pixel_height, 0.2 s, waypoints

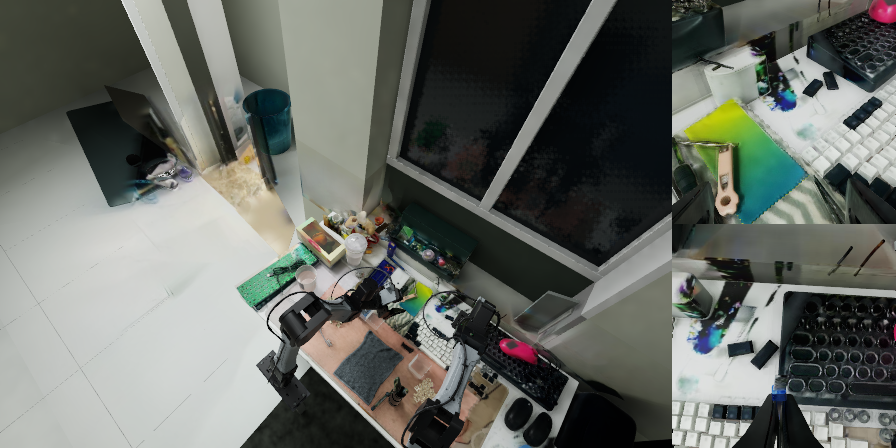R 462 1125 398, 38 78 49, 79 0 -61, 5. L 240 1192 497, 92 37 14, 15 0 -99, 64. Camera 1301, 0 81 59, 100 0 0

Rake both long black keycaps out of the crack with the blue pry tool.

R476331193495507504495 L400303108500500500499
